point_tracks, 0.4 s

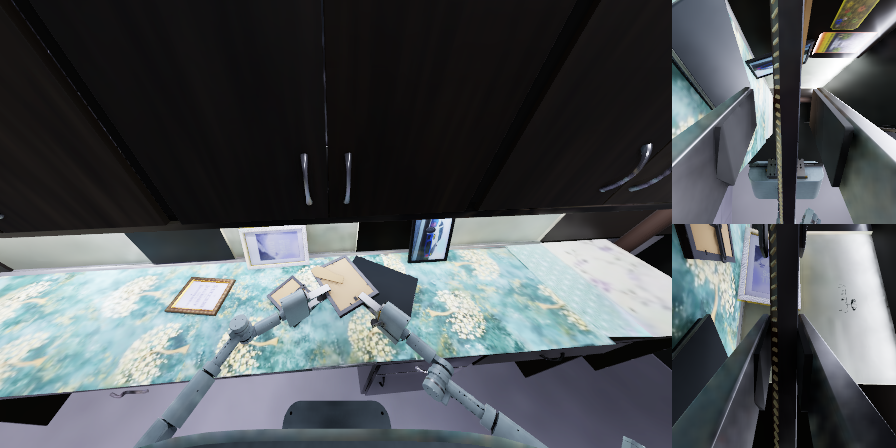R 102 286 725, -70 -44 56, -1 -78 -63, 14. L -38 270 750, 85 -33 40, 0 -77 -63, 39. Base. Camera 858, 0 -77 -64
0: (389.4, 320.9, 0.658)
1: (362.2, 300.5, 0.736)
2: (362.9, 295.8, 0.714)
10: (298.4, 306.9, 0.702)
11: (326.2, 287.4, 0.732)
12: (326.7, 295.5, 0.769)
base: (0.000, 0.000, 0.000)

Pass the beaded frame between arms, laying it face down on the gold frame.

0: (389.4, 320.9, 0.658)
1: (362.4, 299.7, 0.731)
2: (362.8, 296.9, 0.719)
10: (298.8, 306.5, 0.702)
11: (326.7, 289.8, 0.744)
12: (326.9, 292.6, 0.757)
